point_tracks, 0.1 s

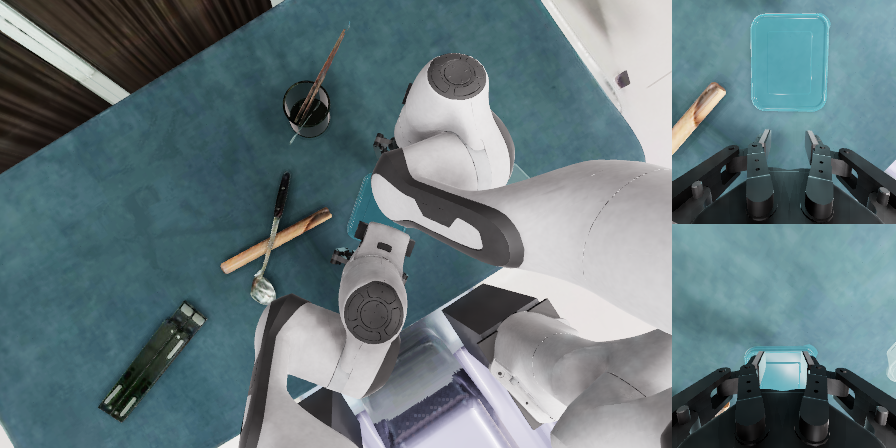R 128 -108 834, -4 20 98, 94 33 -3, 40. L 61 68 828, 5 -11 99, 94 34 -1, 40. Camera 900, 0 -4 -100
0: (417.0, 143.3, 0.716)
1: (387.9, 162.2, 0.834)
2: (417.8, 172.6, 0.833)
10: (369.7, 274.0, 0.709)
11: (383.0, 265.4, 0.828)
12: (353.4, 254.8, 0.828)

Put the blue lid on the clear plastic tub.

0: (414.3, 143.5, 0.722)
1: (385.5, 162.4, 0.840)
2: (415.2, 172.5, 0.838)
10: (370.7, 273.0, 0.713)
11: (384.3, 264.7, 0.832)
12: (354.8, 254.2, 0.833)
